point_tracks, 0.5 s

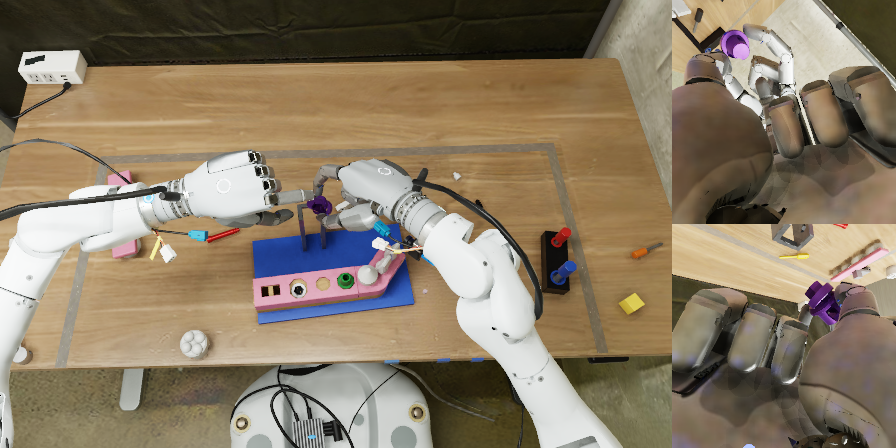R -23 -29 863, -55 32 77, 8 94 -33, 28, tips -63 -146 227, -60 -184 228, -31 -146 129, -10 -149 126, 9 -156 117. L -60 -31 822, 57 -6 82, 68 -52 -51, 34, tips -52 142 219, -51 187 220, -20 149 122, 1 151 118, 20 157 110. Camera 1036, 0 -42 -91
0: (365.8, 176.7, 0.771)
1: (320.3, 191.9, 0.871)
2: (322.5, 219.8, 0.855)
3: (-0.063, -0.146, 0.227)
4: (-0.060, -0.184, 0.228)
5: (-0.031, -0.146, 0.129)
6: (-0.010, -0.149, 0.126)
7: (0.009, -0.156, 0.117)
10: (239.7, 205.9, 0.724)
11: (308.0, 193.8, 0.808)
12: (285.2, 213.0, 0.836)
13: (-0.052, 0.142, 0.219)
14: (-0.051, 0.187, 0.220)
15: (-0.020, 0.149, 0.122)
16: (0.001, 0.151, 0.118)
17: (0.020, 0.157, 0.110)

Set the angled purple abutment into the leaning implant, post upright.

0: (365.9, 176.7, 0.771)
1: (321.0, 199.9, 0.867)
2: (321.9, 211.5, 0.860)
10: (253.4, 205.0, 0.741)
11: (319.2, 193.2, 0.825)
12: (294.8, 212.7, 0.854)
13: (-0.052, 0.143, 0.219)
